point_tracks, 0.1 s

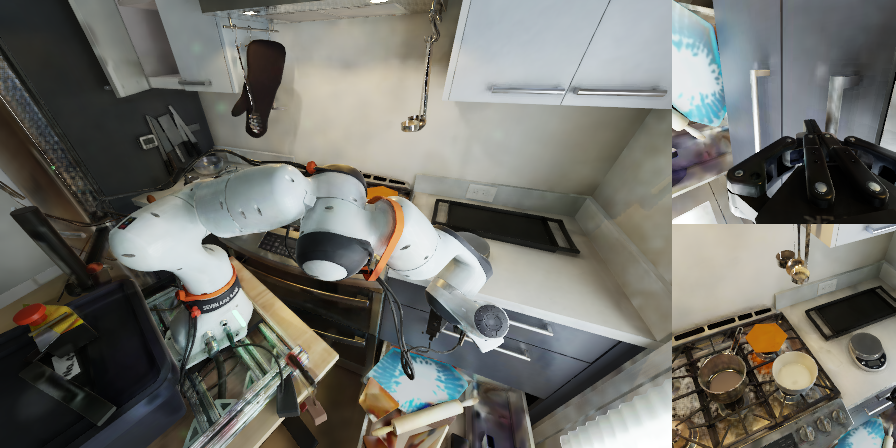R 418 307 827, 26 29 92, 29 -93 22, 1. Camera 648, -2 -81 -59
0: (464.8, 314.5, 0.716)
1: (456.0, 315.6, 0.824)
2: (457.1, 309.4, 0.829)

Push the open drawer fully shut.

0: (466.1, 312.0, 0.705)
1: (456.8, 312.3, 0.815)
2: (458.0, 306.0, 0.819)
